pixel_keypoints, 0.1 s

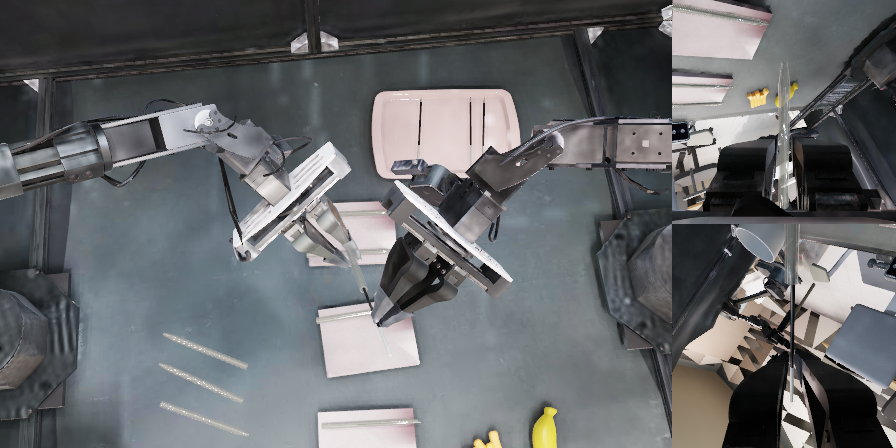R 47 87 647, -66 72 22, 74 55 40, 2. L 14 36 756, 67 61 42, 73 -66 -19, 7. Camera 937, -1 -32 -95

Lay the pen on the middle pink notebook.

R629492520538615521551629518 L438447500519538501506556499
